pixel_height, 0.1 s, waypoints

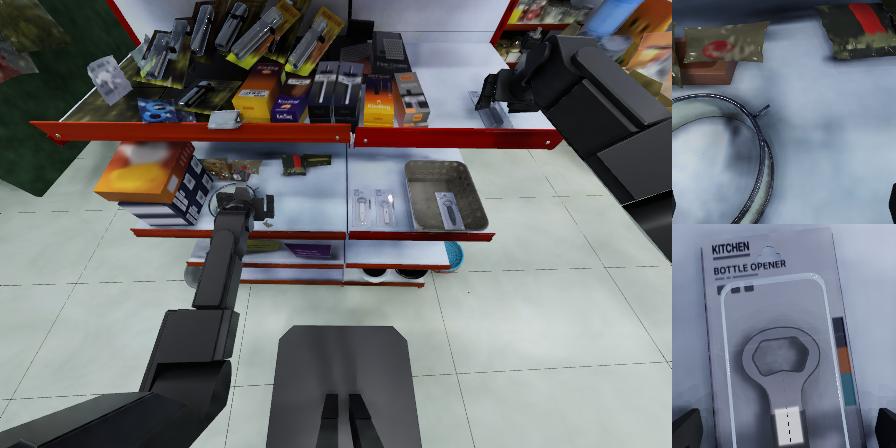R 399 322 523, 8 84 54, 99 0 -15, 79. L -255 517 388, -11 54 84, 99 14 4, 99. Base. Camera 656, 0 87 50, 100 1 0

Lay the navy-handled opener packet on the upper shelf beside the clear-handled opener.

R495107335501500500501 L252198138500500500500 B500500500
